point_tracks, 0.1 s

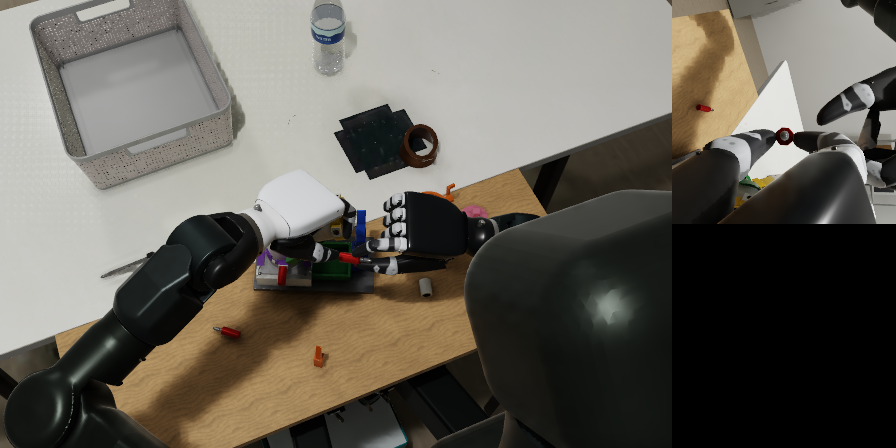R 26 48 958, -93 34 10, -29 -57 -76, 12, tips -22 59 215, -15 89 209, -21 60 145, -42 70 137, -64 81 133. L 8 28 938, 57 51 64, 48 -84 24, 20, tips 24 97 184, 18 139 182, 26 99 132, 45 106 120, 66 117 112. Camera 1107, 0 -48 -88
0: (439.6, 228.7, 0.946)
1: (358.4, 265.7, 0.971)
2: (351.9, 252.9, 0.946)
3: (-0.022, 0.059, 0.215)
4: (-0.015, 0.089, 0.209)
5: (-0.021, 0.060, 0.145)
6: (-0.042, 0.070, 0.137)
7: (-0.064, 0.081, 0.133)
10: (285.3, 196.8, 0.861)
11: (348.9, 232.5, 0.942)
12: (334.4, 258.5, 0.933)
13: (0.024, 0.097, 0.184)
14: (0.018, 0.139, 0.182)
15: (0.026, 0.099, 0.132)
16: (0.045, 0.106, 0.120)
17: (0.066, 0.117, 0.112)

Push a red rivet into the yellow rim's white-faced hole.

0: (439.7, 228.7, 0.946)
1: (357.3, 263.3, 0.966)
2: (353.2, 255.3, 0.951)
3: (-0.022, 0.058, 0.215)
10: (271.8, 195.1, 0.855)
11: (346.0, 229.3, 0.926)
12: (328.7, 262.0, 0.913)
13: (0.024, 0.098, 0.184)
